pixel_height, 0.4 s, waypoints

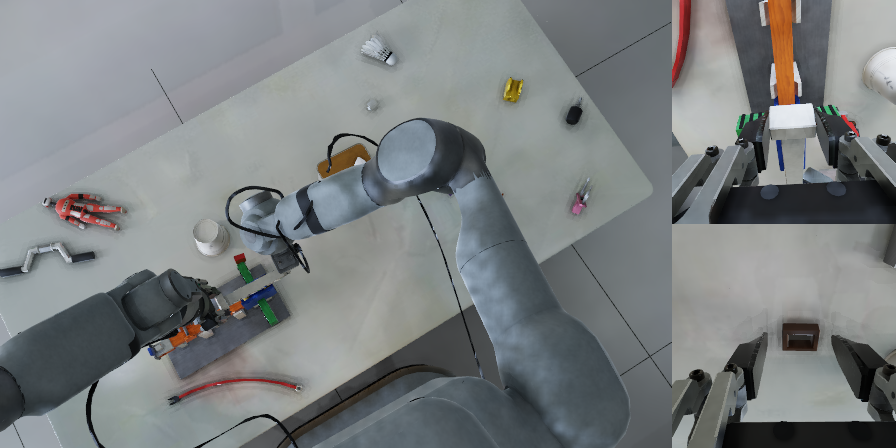R -139 1341 325, -12 96 23, -88 1 -48, 55. L -214 1212 149, 22 97 14, -51 -1 86, 34. Camera 1365, 0 97 24, 100 0 0

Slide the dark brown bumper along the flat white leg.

R272231013499501500497 L223303154500500500466
